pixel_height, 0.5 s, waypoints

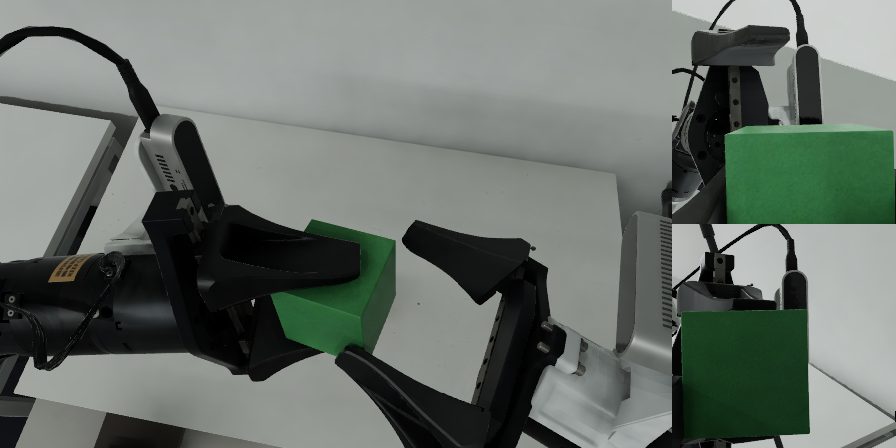R 37 245 64, -85 -13 50, 46 29 84, 88. L 2 230 63, 99 -11 1, -11 -94 34, 48. Camera 749, 0 91 41, 100 0 0

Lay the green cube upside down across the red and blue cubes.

R346282516504499499501 L348285513496502499458
